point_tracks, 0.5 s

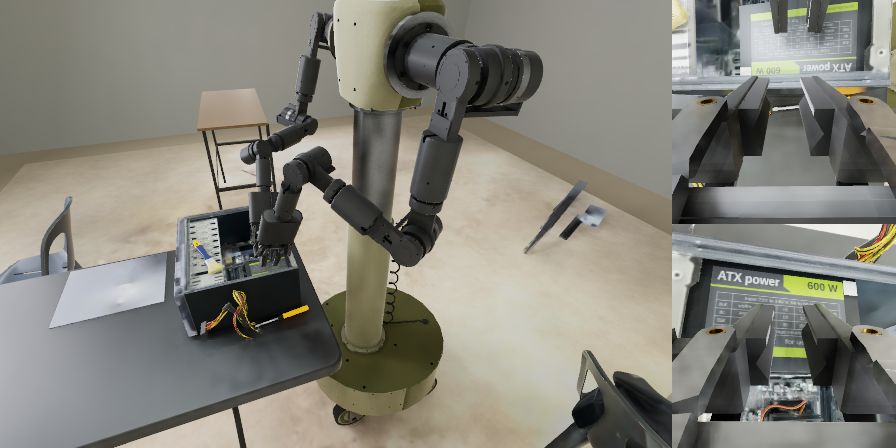R -212 102 1070, 6 100 -8, -92 2 -39, 18. L -187 102 980, -30 61 73, 92 -1 39, 20. Base. Camera 876, 0 -83 -56
0: (265.4, 218.4, 1.080)
1: (273.2, 256.9, 1.078)
2: (260.7, 257.6, 1.063)
10: (277.0, 235.3, 0.892)
11: (276.6, 260.0, 0.988)
12: (262.3, 260.8, 0.972)
base: (0.000, 0.000, 0.000)

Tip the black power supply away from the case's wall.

0: (265.0, 219.1, 1.083)
1: (273.0, 257.4, 1.080)
2: (260.1, 258.2, 1.064)
10: (276.9, 235.2, 0.892)
11: (276.6, 260.0, 0.988)
12: (262.3, 260.8, 0.972)
